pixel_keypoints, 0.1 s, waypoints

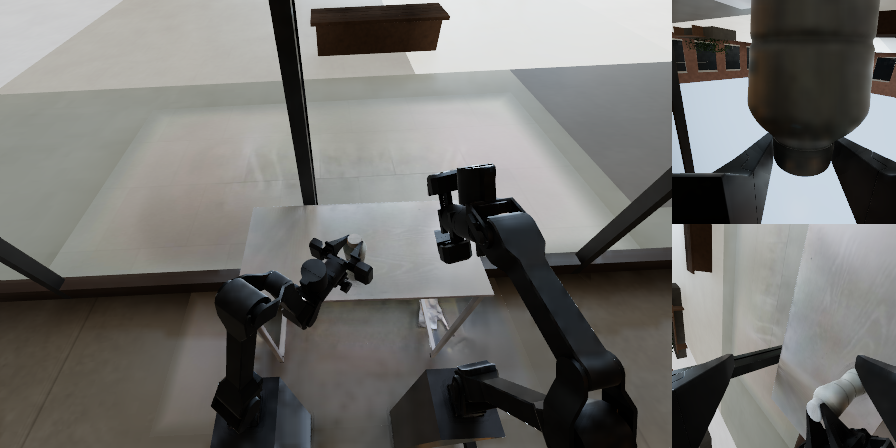R 226 -25 669, -10 -16 98, 22 96 18, 86. L 52 49 810, 57 -66 50, -82 -38 43, 34. Camera 845, -3 -63 -78

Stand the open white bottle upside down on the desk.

R614504496584456496592523497 L492572493510520493524527492
